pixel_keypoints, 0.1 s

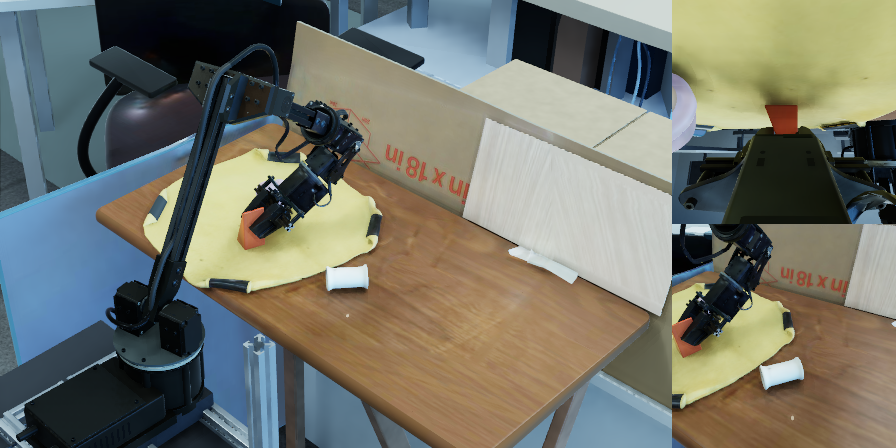R -103 -1 1443, -73 68 4, 45 52 -72, 20. Camera 861, 0 -82 -57

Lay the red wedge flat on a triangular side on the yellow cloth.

R486397495417487495426504500
